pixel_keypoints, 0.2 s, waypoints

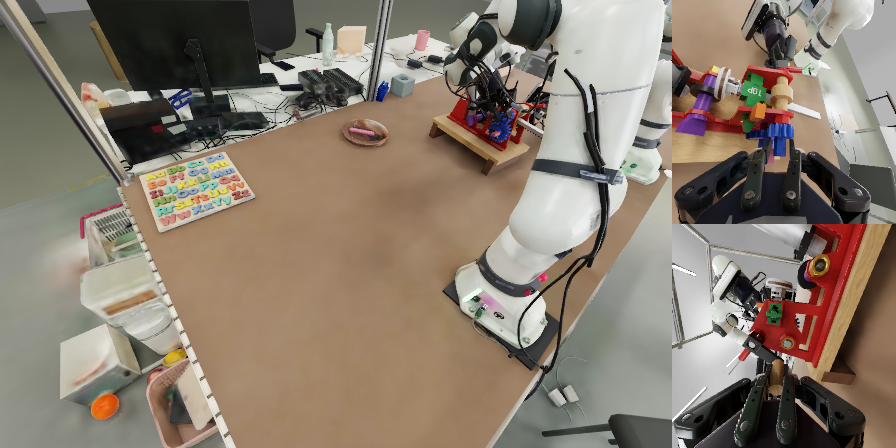R 783 -407 1086, -69 54 -48, -17 52 84, 20. L 593 -385 982, 65 59 48, 48 16 -86, 33. Camera 669, 7 -65 -76

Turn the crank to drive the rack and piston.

R710329495702341502698348486 L650288487671327487656332487
